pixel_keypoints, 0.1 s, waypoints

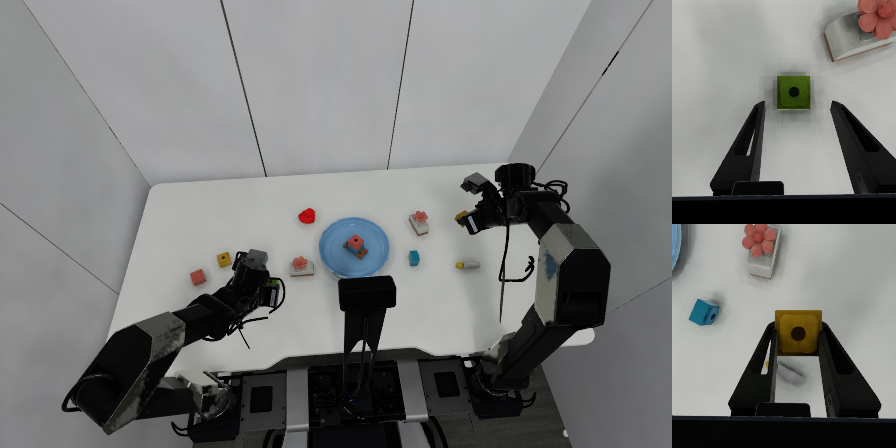R 328 -13 908, -29 7 95, 85 -44 29, 31. L -176 152 897, 16 -10 98, 98 17 -14, 55. Camera 878, -1 -56 -83

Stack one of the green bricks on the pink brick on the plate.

R662486502623497504634488499 L411611506447596504415585506
